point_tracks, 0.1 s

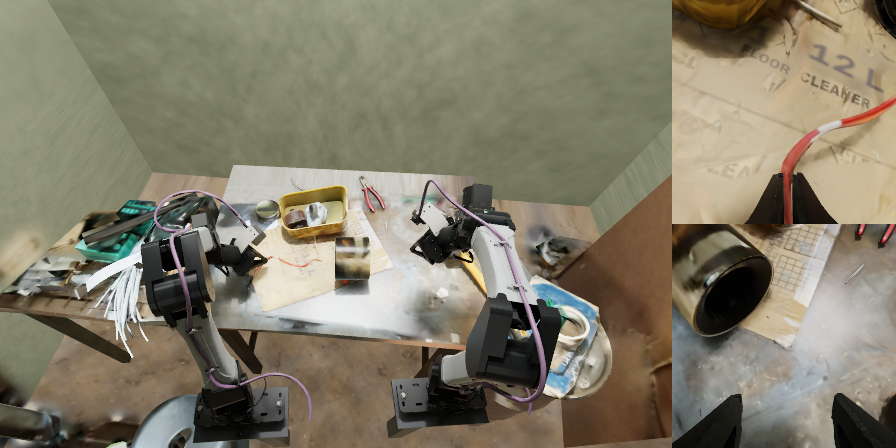R 211 50 883, -45 16 88, 71 -54 46, 45. L -210 103 1011, 66 18 73, 61 45 -66, 4. Camera 933, 0 -57 -82
0: (456.7, 237.7, 0.777)
1: (412.7, 251.5, 0.868)
2: (428.3, 236.8, 0.898)
10: (225.1, 255.3, 0.923)
11: (264.5, 262.3, 1.003)
12: (260.5, 257.9, 1.019)

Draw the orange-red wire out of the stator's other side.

0: (445.9, 237.8, 0.817)
1: (402.3, 254.7, 0.894)
2: (411.8, 236.7, 0.929)
10: (224.5, 252.2, 0.919)
11: (264.5, 258.0, 0.999)
12: (261.3, 254.2, 1.012)
